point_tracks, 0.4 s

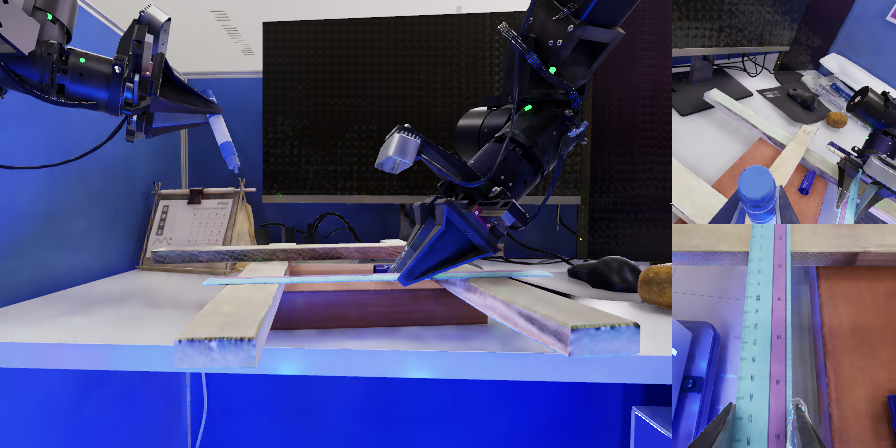R 67 43 354, -71 71 -4, -8 -3 100, 29. L -152 -132 457, 88 13 45, 47 -34 -82, 15. Camera 125, 0 -100 -5
0: (499.1, 178.6, 0.358)
1: (416.3, 275.0, 0.330)
2: (402.0, 266.9, 0.378)
10: (88.7, 82.1, 0.402)
11: (210.7, 103.4, 0.442)
12: (204.8, 120.6, 0.471)

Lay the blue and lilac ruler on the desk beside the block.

0: (500.3, 147.5, 0.357)
1: (413.1, 241.3, 0.343)
2: (407.3, 239.8, 0.363)
10: (88.6, 82.1, 0.402)
11: (209.3, 107.3, 0.449)
12: (206.0, 117.0, 0.465)
